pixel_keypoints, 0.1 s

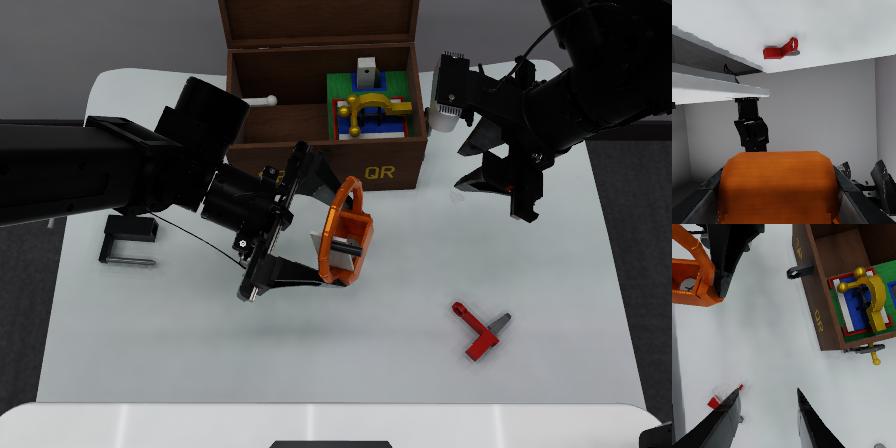R 131 -56 576, -52 32 79, 18 -87 46, 39. L 9 23 578, 89 40 21, 31 -88 36, 72. Camera 691, 0 -43 -90

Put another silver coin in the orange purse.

R742318543648443542655370544 L399461500520481497496589504
